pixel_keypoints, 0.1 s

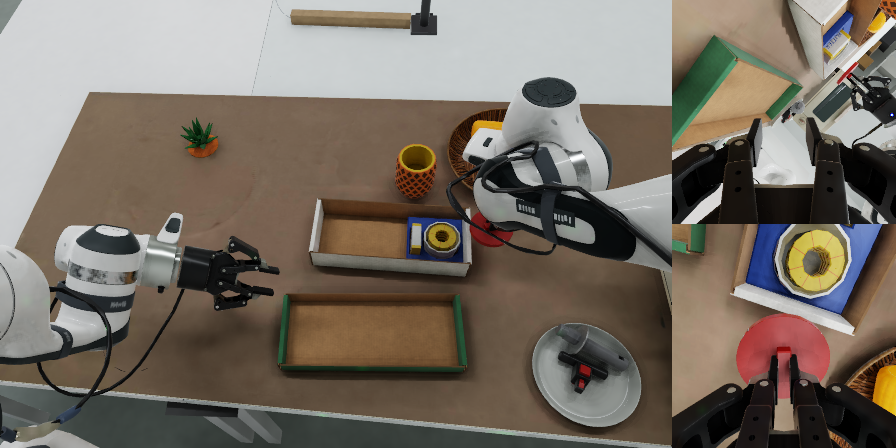R 306 -2 967, 7 53 85, -21 -82 53, 12. L -121 105 920, 93 20 31, 28 -93 -25, 40. Camera 949, -6 -52 -85

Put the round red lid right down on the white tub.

R671444500659504503655492497 L367588488436584505429627490
